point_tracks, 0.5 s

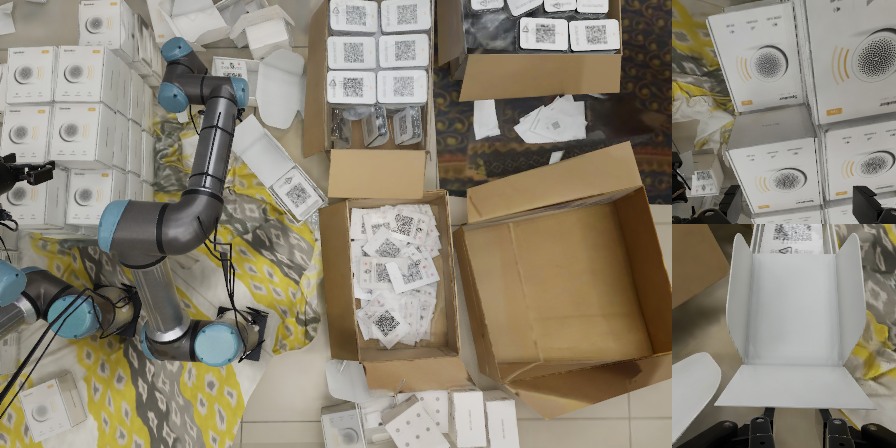R -307 -303 1474, 35 48 80, -75 66 -7, 35. L -704 -147 1109, 8 -39 92, -98 -19 0, 88. Camera 1529, 0 -10 -100
0: (215.6, 99.6, 1.377)
1: (243.7, 120.7, 1.475)
2: (230.3, 132.1, 1.472)
10: (-3.3, 176.4, 0.999)
11: (11.8, 156.7, 1.109)
12: (57.0, 165.3, 1.109)

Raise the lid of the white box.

0: (220.5, 104.7, 1.376)
1: (250.6, 127.6, 1.464)
2: (236.9, 139.1, 1.461)
